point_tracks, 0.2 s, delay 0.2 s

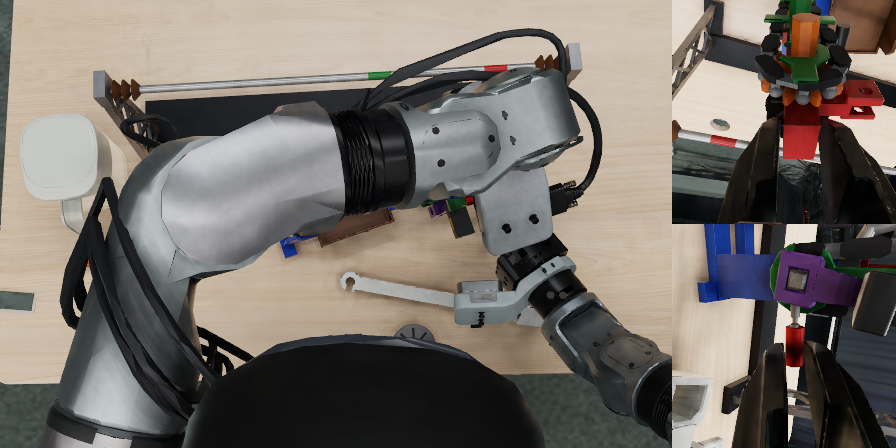R 148 -19 759, -50 -73 47, -13 -47 -87, 9. L 97 -75 614, -8 -7 99, -95 32 -6, 20. Camera 821, 0 -18 -98
0: (559.1, 297.4, 0.703)
1: (482.5, 211.8, 0.771)
2: (483.7, 197.5, 0.746)
10: (499.6, 122.6, 0.495)
11: (432.5, 139.8, 0.613)
12: (478.6, 124.4, 0.615)

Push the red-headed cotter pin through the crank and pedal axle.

0: (557.2, 297.4, 0.702)
1: (480.2, 209.6, 0.766)
2: (481.2, 199.7, 0.749)
10: (498.1, 119.6, 0.495)
11: (442.5, 133.5, 0.614)
12: (465.6, 126.0, 0.615)
